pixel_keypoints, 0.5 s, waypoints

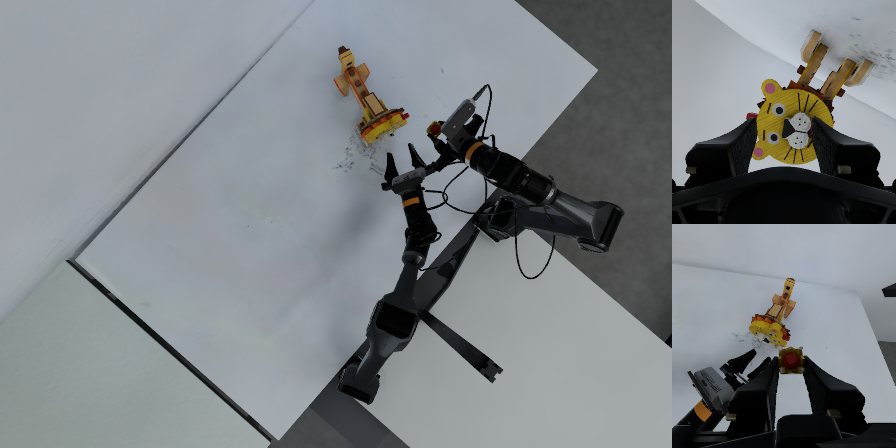R 233 -212 1073, -43 -50 76, 64 -75 -13, 30. L 170 -186 1229, -21 -95 23, -82 30 49, 56. Camera 1340, 0 -4 -100

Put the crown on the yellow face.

R635392500598367498604358502 L578445513542398489569373497
